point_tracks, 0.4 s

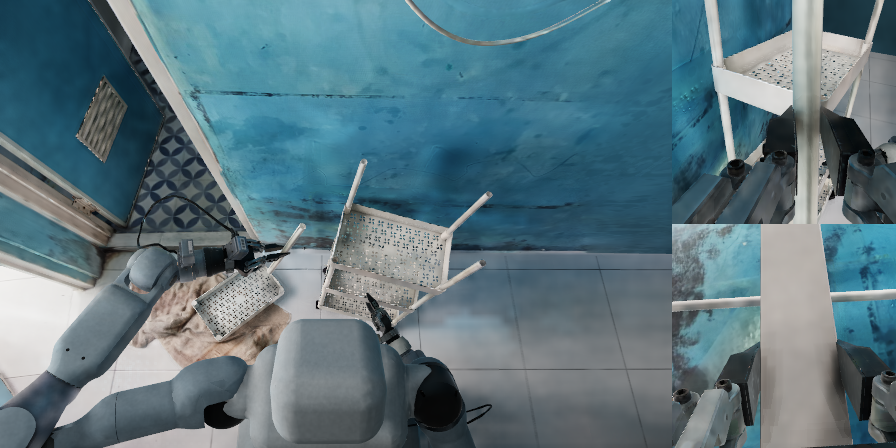R 105 246 1255, -50 -80 32, 10 -42 -90, 44. L -124 66 926, 92 -12 37, 28 86 -42, 15. Camera 1574, 1 -37 -93
0: (387.1, 330.1, 1.216)
1: (365.9, 300.1, 1.284)
2: (369.2, 295.4, 1.226)
10: (235.5, 258.1, 0.881)
11: (287.0, 257.1, 0.918)
12: (283.9, 244.5, 0.933)

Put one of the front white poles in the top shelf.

0: (387.2, 330.1, 1.216)
1: (367.1, 298.6, 1.264)
2: (368.1, 297.1, 1.246)
10: (231.9, 265.5, 0.923)
11: (279.2, 262.7, 0.977)
12: (277.2, 255.9, 0.986)
